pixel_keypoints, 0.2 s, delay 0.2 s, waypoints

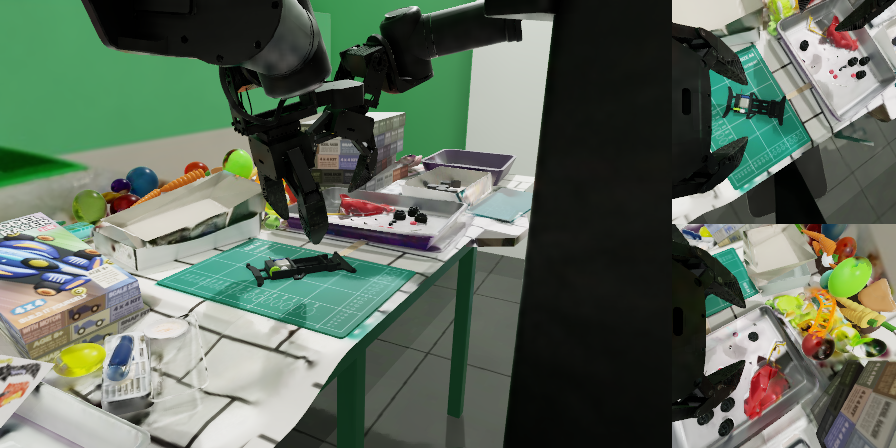R -18 -48 977, -27 94 22, 83 12 54, 95. L -50 27 754, 16 87 47, 49 34 -80, 95. Camera 307, 0 -95 -30

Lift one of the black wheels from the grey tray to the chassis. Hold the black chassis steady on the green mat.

R511369501466457501518469501 L448413500
